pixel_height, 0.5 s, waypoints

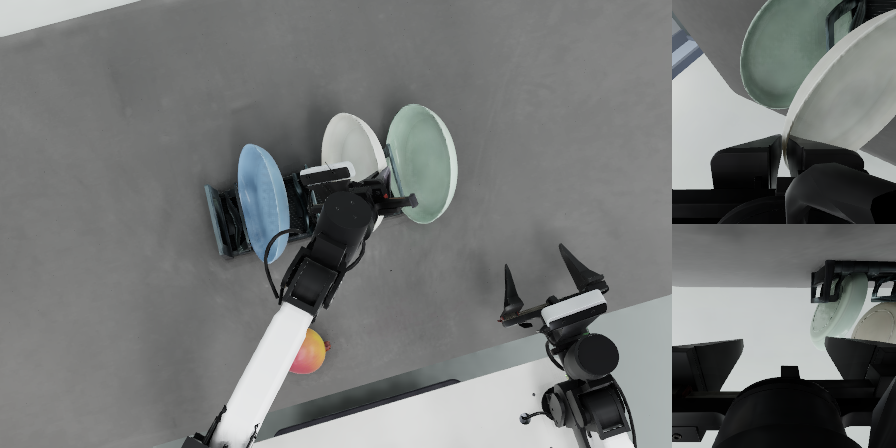R 317 1207 155, -31 19 93, -95 0 -31, 89. L 70 1088 267, 42 56 71, -82 57 4, 4. Camera 1327, 0 98 18, 100 0 0

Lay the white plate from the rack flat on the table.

L396188277500500500496
